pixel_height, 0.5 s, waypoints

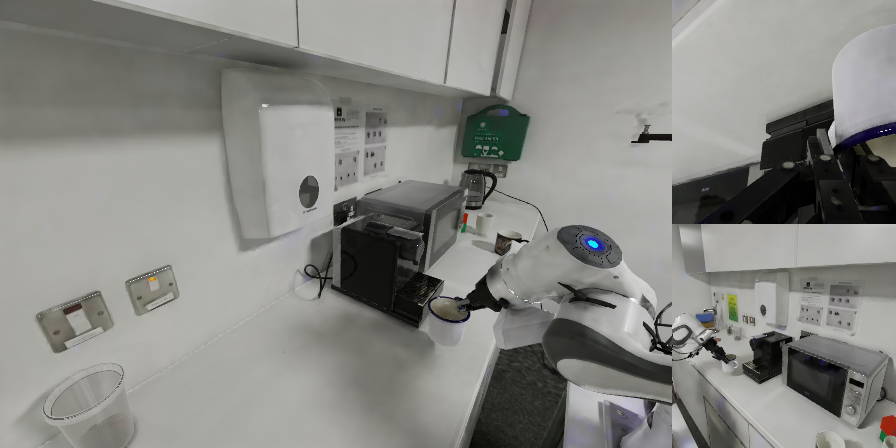R 303 422 543, -11 78 62, -98 4 -21, 11. Camera 546, 0 36 93, 100 0 0

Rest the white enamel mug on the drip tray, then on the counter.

R461325081501501504489
